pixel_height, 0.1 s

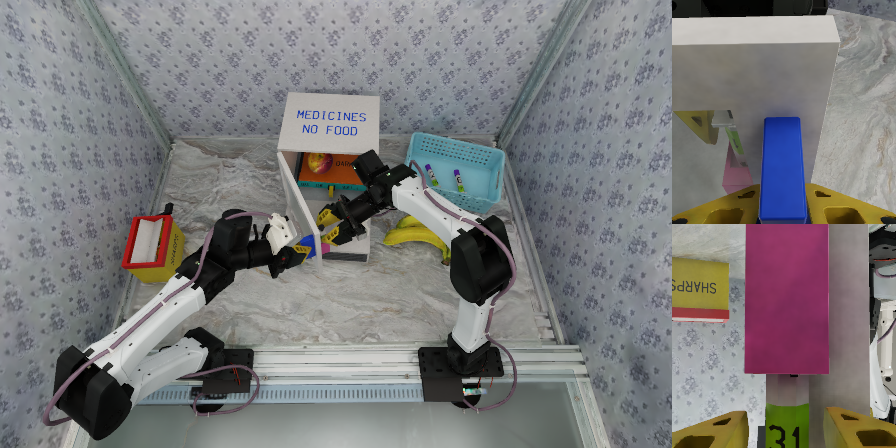R -32 767 422, -82 46 -34, 39 2 -92, 31. L -73 752 377, 83 43 36, 39 0 -92, 12. Camera 978, 0 86 50, 100 0 0

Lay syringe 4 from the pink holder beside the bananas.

R324236199500500499499 L303247226501501499488
